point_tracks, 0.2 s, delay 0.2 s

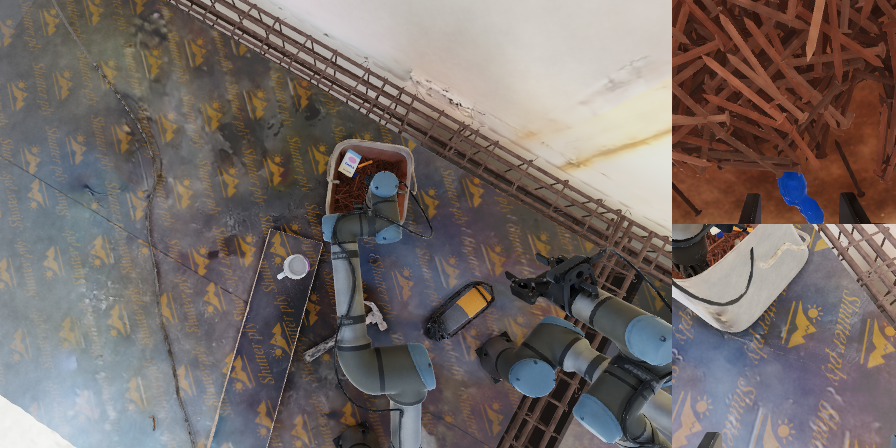R 469 104 854, -26 -34 90, 87 -49 6, 87. L 127 -33 1239, -2 24 97, 99 10 -1, 46. Camera 1281, 0 -9 -100
0: (562.6, 289.7, 0.745)
1: (503.7, 275.7, 0.850)
2: (539.1, 254.6, 0.857)
10: (374.8, 205.4, 1.122)
11: (379.5, 216.0, 1.239)
12: (361.5, 214.1, 1.239)

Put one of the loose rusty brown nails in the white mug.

0: (562.6, 289.7, 0.745)
1: (503.6, 275.7, 0.850)
2: (539.2, 254.5, 0.857)
10: (375.6, 203.4, 1.099)
11: (382.2, 214.7, 1.216)
12: (360.2, 212.4, 1.216)
